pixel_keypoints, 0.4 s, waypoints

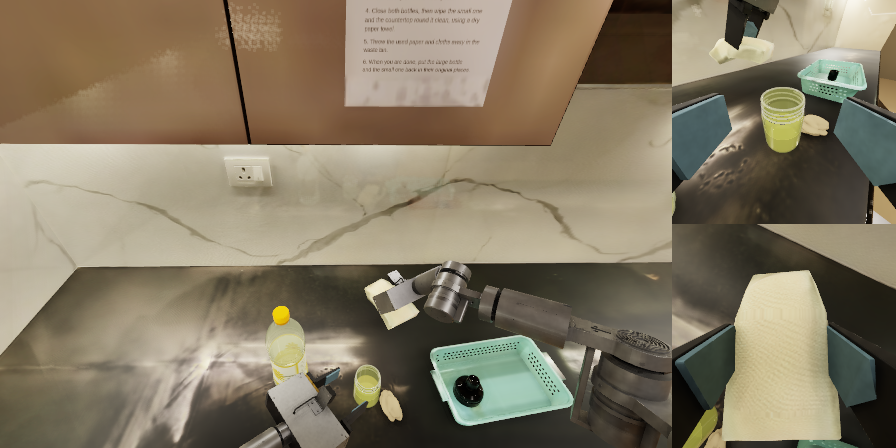R 142 189 824, -25 36 90, 88 -31 37, 62. L 23 350 670, 76 -17 63, 62 48 -62, 81. Base. Camera 794, 0 -79 -61

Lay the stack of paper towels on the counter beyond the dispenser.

R566595494534616496555600493 L464797500526777503497723497 B500500501
